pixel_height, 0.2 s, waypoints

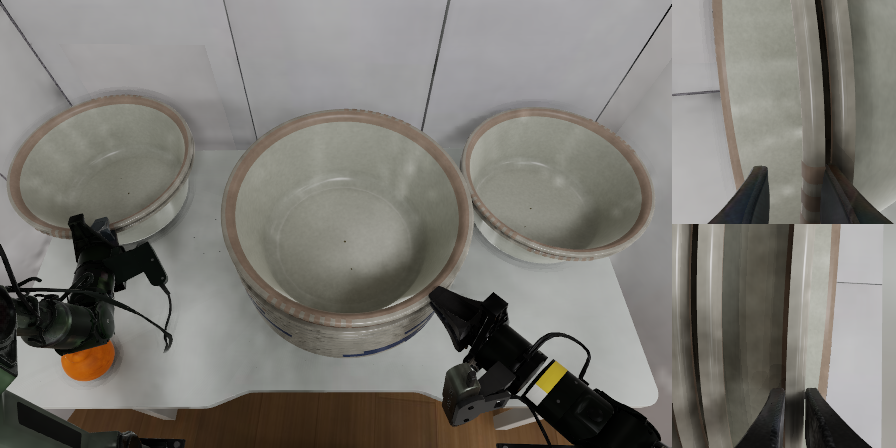R 125 512 196, -62 19 76, -12 -98 14, 7. L -419 651 383, -30 32 90, 10 95 -31, 22. Camera 804, -1 86 51, 100 1 0

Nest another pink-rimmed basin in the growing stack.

R437301281498500498493 L106229153500500500499
